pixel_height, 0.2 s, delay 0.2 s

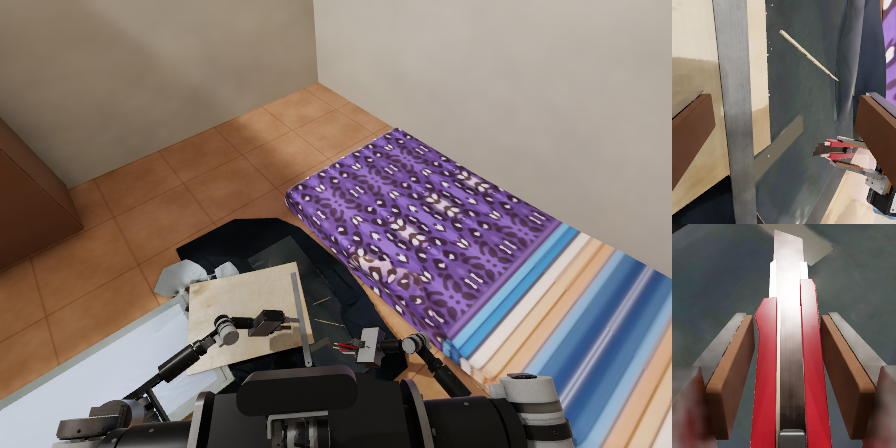R 20 1310 391, -75 63 17, 23 1 97, 27. L -201 1268 475, 76 61 21, 59 -79 15, 59. Camera 1352, -1 79 62, 100 2 0

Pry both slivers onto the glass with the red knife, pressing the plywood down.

R346348036500500500473 L292324084500500500501
